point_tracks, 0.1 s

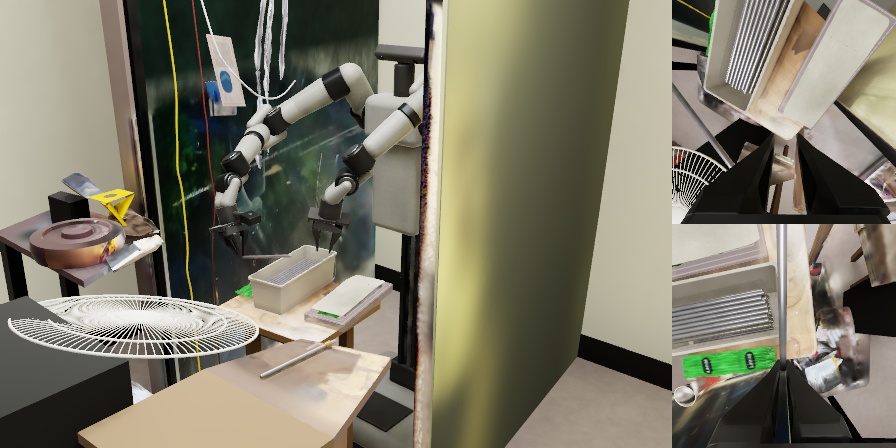R -254 81 1851, 27 96 11, -67 27 -69, 7. L -30 59 1758, -16 89 42, 99 17 1, 27. Camera 853, 0 -94 -34
0: (227.3, 211.4, 1.837)
1: (244.4, 253.0, 1.860)
2: (236.6, 256.1, 1.841)
10: (331.2, 204.4, 1.708)
11: (333.3, 249.0, 1.758)
12: (314.7, 245.9, 1.758)

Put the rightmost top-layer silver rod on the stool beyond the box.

0: (227.8, 209.5, 1.853)
1: (245.7, 250.8, 1.864)
2: (240.0, 253.0, 1.850)
10: (329.5, 197.5, 1.700)
11: (327.1, 241.8, 1.755)
12: (308.6, 238.4, 1.746)
